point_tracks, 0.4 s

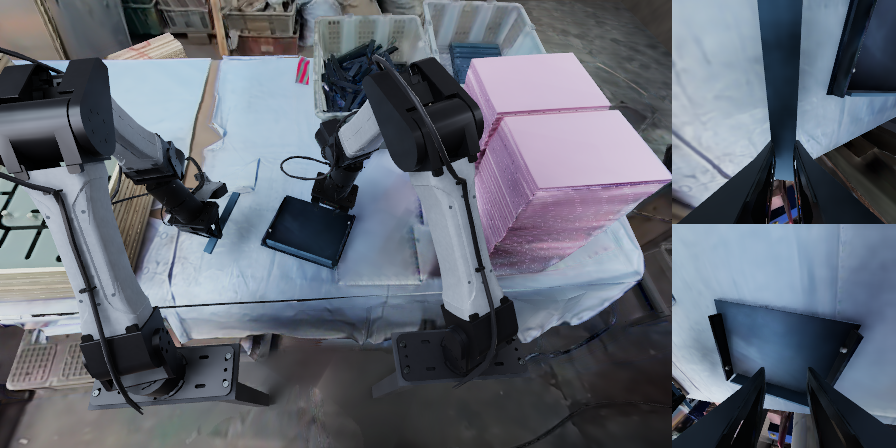R -24 -39 826, -28 46 84, 94 32 13, 44. L -291 22 783, 25 54 81, 94 7 -34, 21. Camera 768, 4 -51 -86
0: (340.0, 181.1, 0.724)
1: (314.2, 204.2, 0.821)
2: (338.2, 212.5, 0.830)
10: (182.5, 203.6, 0.686)
11: (220.9, 234.0, 0.776)
12: (206.7, 232.6, 0.790)

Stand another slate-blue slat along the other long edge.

0: (333.6, 165.2, 0.733)
1: (299.0, 187.4, 0.812)
2: (320.2, 196.1, 0.835)
10: (200.8, 192.8, 0.703)
11: (242.3, 219.4, 0.788)
12: (236.1, 220.7, 0.797)
